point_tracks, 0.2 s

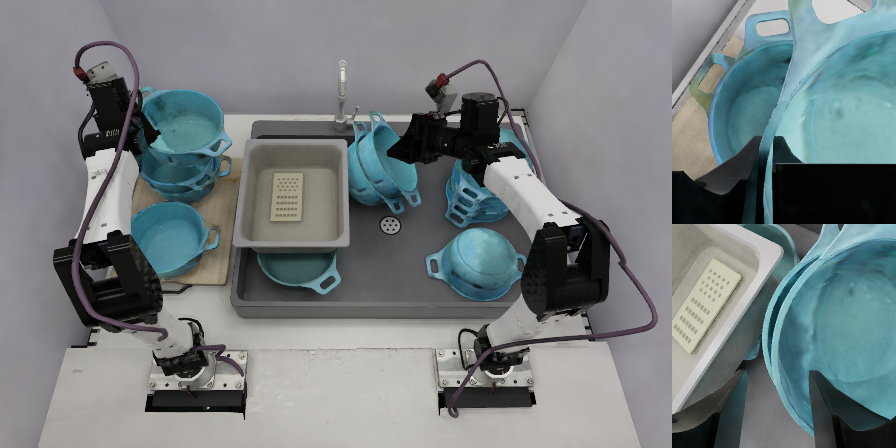R 136 -160 941, -73 -28 62, 68 -27 68, 38. L -419 -195 922, -36 -39 85, 85 -52 13, 8. Camera 975, 2 -50 -87
0: (447.3, 161.5, 0.867)
1: (390.4, 153.0, 0.921)
2: (405.9, 149.0, 0.961)
10: (139.1, 146.4, 0.821)
11: (146.4, 129.8, 0.924)
12: (134.4, 136.3, 0.920)

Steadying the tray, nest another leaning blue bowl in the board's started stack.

0: (447.0, 163.8, 0.870)
1: (389.6, 156.1, 0.922)
2: (404.7, 151.7, 0.964)
10: (131.1, 148.8, 0.839)
11: (133.6, 135.0, 0.941)
12: (125.7, 140.1, 0.938)
